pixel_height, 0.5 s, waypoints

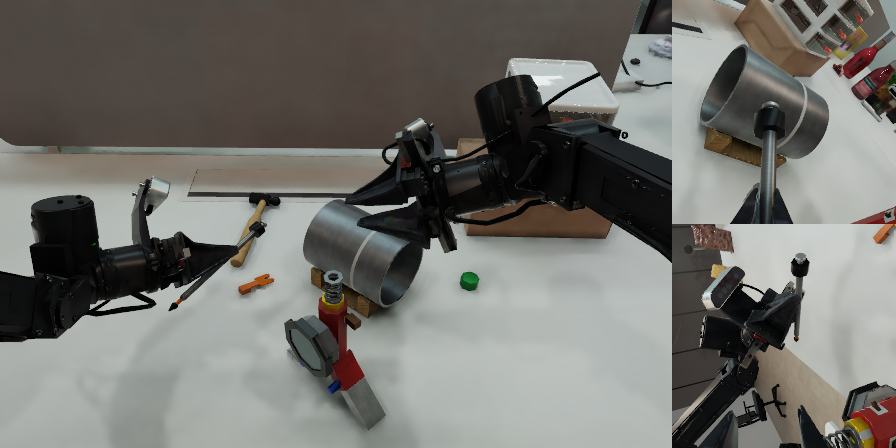R 30 373 477, -91 39 13, 40 92 3, 31. L -138 465 510, 84 20 51, 49 -68 -55, 8. Camera 606, 0 63 77, 100 0 0

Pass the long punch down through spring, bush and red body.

R363211233498500500502 L276254201483500463492
